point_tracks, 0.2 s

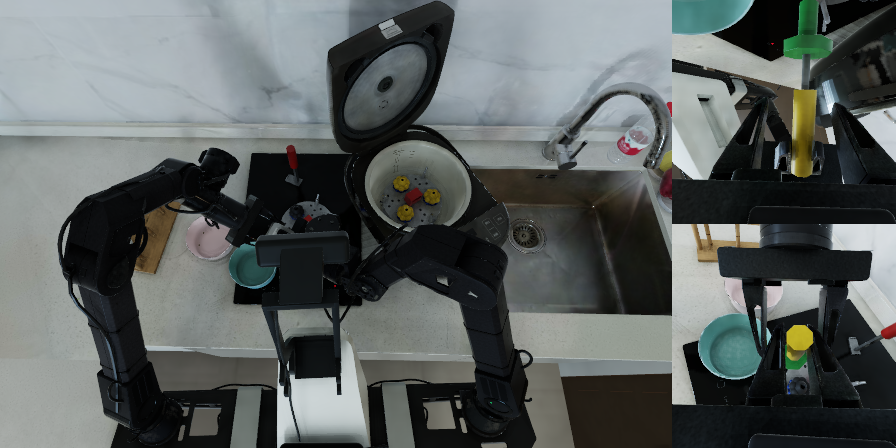R -132 18 778, -76 -33 56, 46 -89 9, 17. L -137 24 808, 72 44 54, 47 -88 9, 50. Camera 1116, -1 -39 -92
0: (314.4, 254.7, 0.712)
1: (267.9, 240.6, 0.777)
2: (276.3, 224.7, 0.780)
10: (222.9, 209.3, 0.744)
11: (280.1, 220.6, 0.812)
12: (264.4, 249.5, 0.805)

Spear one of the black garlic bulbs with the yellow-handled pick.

0: (314.2, 253.7, 0.709)
1: (269.5, 235.8, 0.775)
2: (274.1, 227.2, 0.777)
10: (206.3, 201.5, 0.727)
11: (265.9, 212.9, 0.795)
12: (251.1, 241.2, 0.790)
